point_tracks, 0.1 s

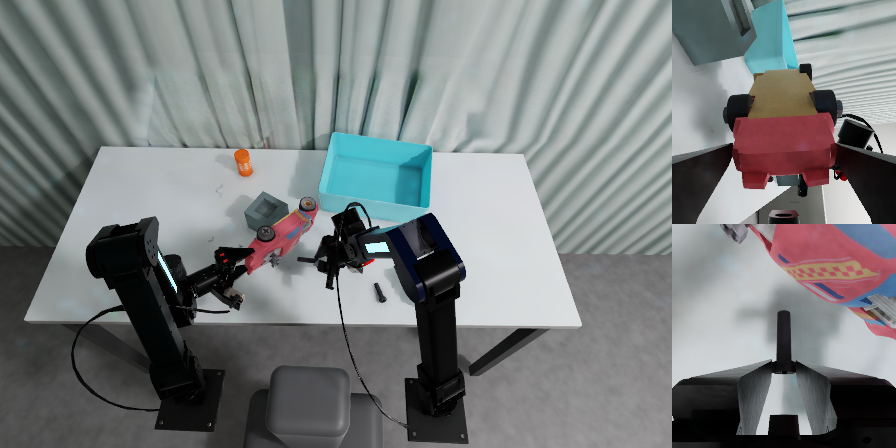R -51 97 1041, -57 26 78, 14 -90 41, 21. L -217 87 966, 79 -39 47, 26 -49 -83, 91. Camera 1003, 2 -54 -84
0: (343.4, 251.3, 0.947)
1: (315.6, 268.0, 1.032)
2: (318.1, 253.5, 1.049)
10: (201.4, 281.9, 0.909)
11: (249.5, 249.7, 0.920)
12: (246.2, 268.3, 1.012)

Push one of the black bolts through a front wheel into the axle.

0: (358.3, 243.8, 0.910)
1: (328.0, 254.5, 1.001)
2: (326.5, 246.8, 1.002)
10: (201.5, 282.0, 0.909)
11: (249.0, 253.3, 0.936)
12: (246.8, 265.4, 0.996)
